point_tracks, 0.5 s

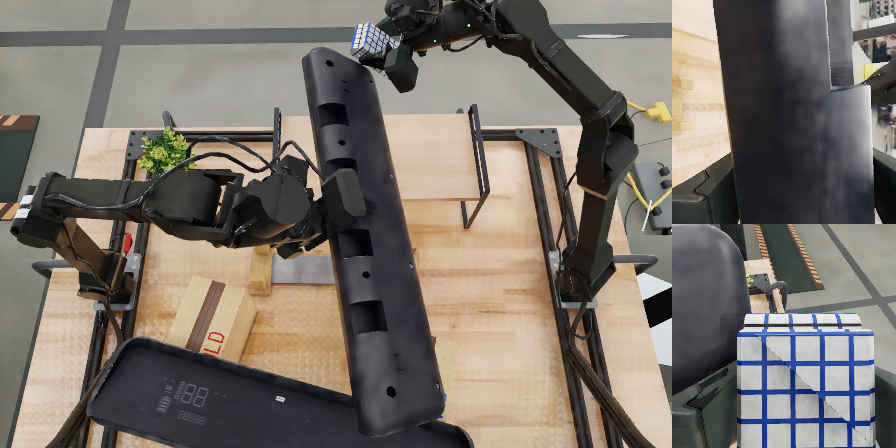R 57 -295 861, -82 5 57, 21 -90 38, 54. L 29 -12 727, 80 -8 59, 54 -34 -77, 57. Camera 1015, 0 -41 -91
0: (436.8, 28.4, 0.793)
1: (365.8, 64.9, 0.848)
2: (374.0, 30.6, 0.875)
10: (283.5, 222.1, 0.656)
11: (372.9, 205.4, 0.698)
12: (342.1, 224.7, 0.757)

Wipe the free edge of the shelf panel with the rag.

0: (463.2, 47.2, 0.821)
1: (396.2, 88.0, 0.871)
2: (396.3, 61.3, 0.897)
10: (283.8, 222.3, 0.656)
11: (369.6, 208.5, 0.704)
12: (345.0, 223.2, 0.750)
